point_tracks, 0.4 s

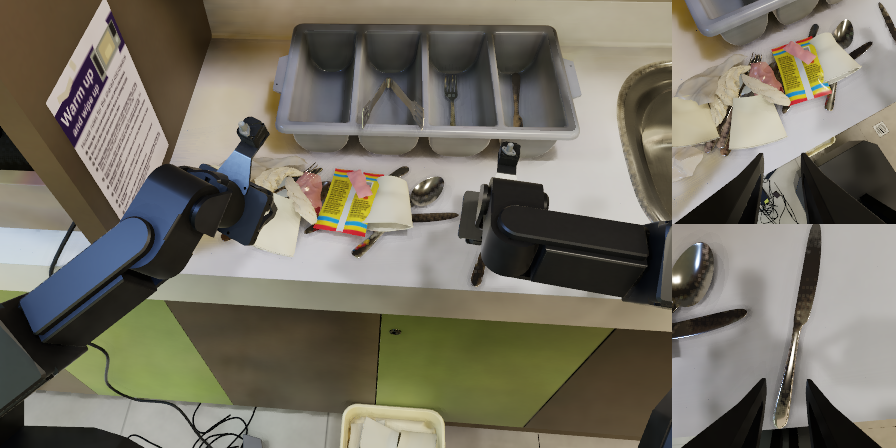R 229 11 818, 11 20 97, 98 16 -15, 29. L -99 -22 732, 37 2 93, 84 42 -34, 29. Camera 1650, -4 -56 -83
0: (504.6, 213.9, 0.701)
1: (473.0, 229.0, 0.821)
2: (506.8, 234.3, 0.814)
10: (209.0, 202.5, 0.621)
11: (276.1, 214.9, 0.724)
12: (246.9, 199.9, 0.741)

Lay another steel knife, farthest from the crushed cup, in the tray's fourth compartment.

0: (500.8, 230.1, 0.746)
1: (470.0, 244.3, 0.865)
2: (502.7, 248.5, 0.859)
10: (209.0, 202.6, 0.620)
11: (276.4, 215.1, 0.724)
12: (246.8, 199.7, 0.740)
